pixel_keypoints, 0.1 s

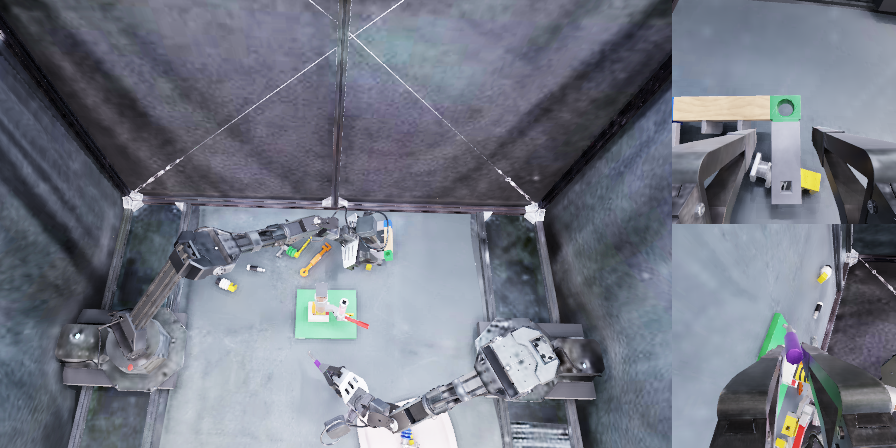R -28 350 1135, -73 -29 62, -33 -64 -69, 11. L 115 81 1299, 80 35 48, -5 84 -54, 42. Camera 1256, 3 -42 -90

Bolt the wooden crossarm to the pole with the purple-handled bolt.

R527756500490721497487714503 L507525508541564506541530510
